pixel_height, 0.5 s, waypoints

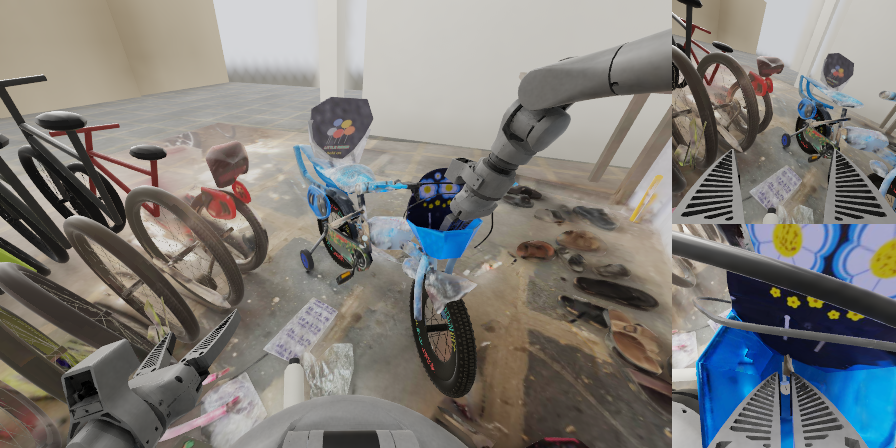R 287 436 575, -18 96 22, 90 7 42, 13. L -240 429 304, -2 33 95, 94 -32 12, 119. Base. Camera 997, 0 56 83, 100 0 0

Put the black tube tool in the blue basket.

R449226606501500500501 B500500500
